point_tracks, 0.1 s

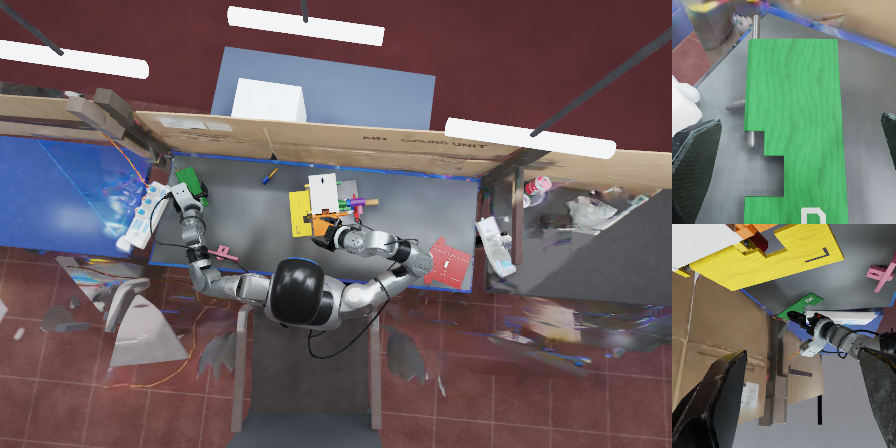R -50 15 1050, -67 -22 71, -41 90 -12, 56. L -499 -122 1252, -32 -71 63, 93 -37 5, 81. Camera 1270, 0 -15 -99
0: (347.5, 239.6, 0.965)
1: (323.9, 217.4, 1.054)
2: (312.8, 241.2, 1.045)
10: (192.3, 212.5, 1.177)
11: (203.9, 183.0, 1.255)
12: (175.9, 193.6, 1.250)

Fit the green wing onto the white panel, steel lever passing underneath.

0: (347.6, 239.6, 0.965)
1: (324.0, 217.2, 1.054)
2: (312.8, 241.3, 1.045)
10: (190.8, 212.0, 1.172)
11: (202.7, 182.2, 1.249)
12: (174.2, 192.8, 1.244)
